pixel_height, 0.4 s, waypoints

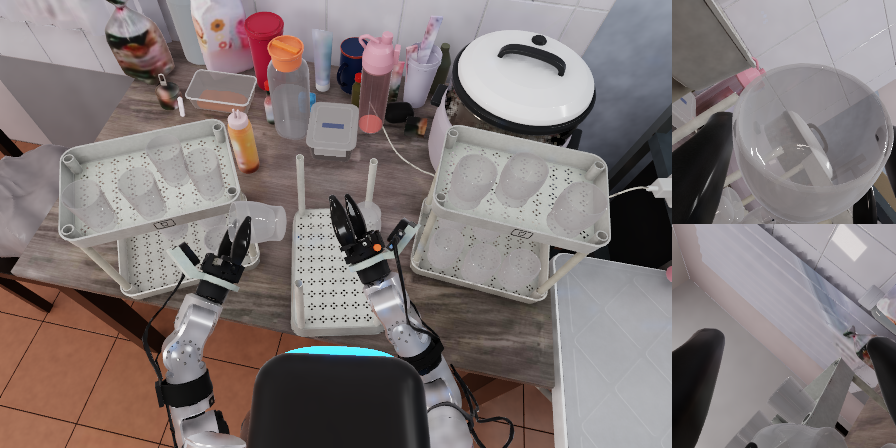R 20 561 370, -43 -44 79, 30 76 58, 71. L -146 623 364, 34 -26 91, 42 -82 -39, 69. Camera 907, 2 86 51, 100 -2 0

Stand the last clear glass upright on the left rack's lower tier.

R358191310488509449501 L213247216475467533487
